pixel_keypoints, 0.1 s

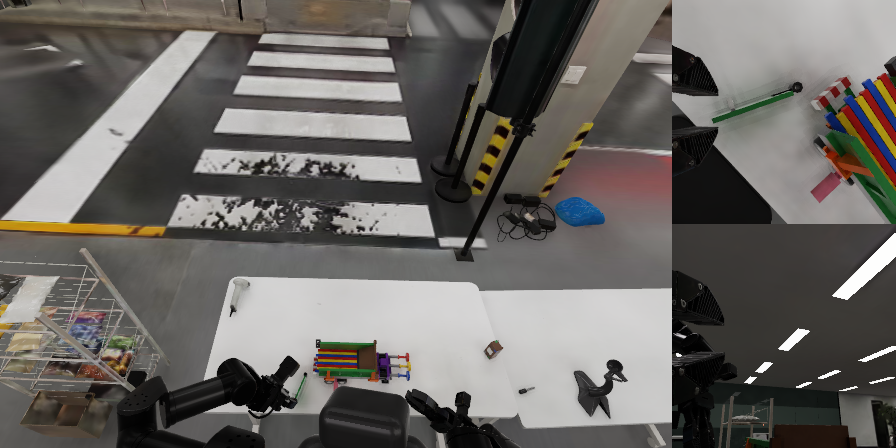R 249 558 1116, -79 -62 1, -40 52 75, 25. L -167 619 1220, 24 48 84, 76 44 -47, 29. Camera 1398, 3 -69 -72

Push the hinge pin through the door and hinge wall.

R605789500581753497571756503 L445759493459766499451757492
